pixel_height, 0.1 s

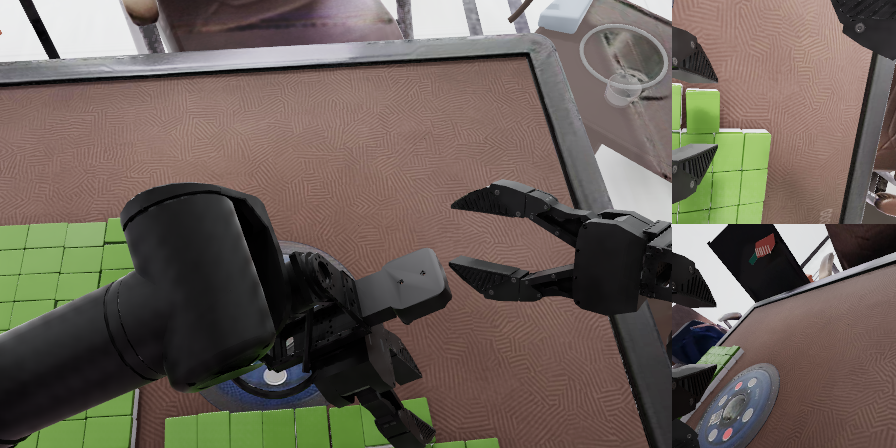R 128 567 306, -79 44 43, 1 70 -71, 55. L 83 682 164, 48 87 -11, 13 -20 -97, 58. Camera 752, 0 87 49, 100 0 0

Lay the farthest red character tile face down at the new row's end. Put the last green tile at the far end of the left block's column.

R463234184500500500501 L418395107503484499519
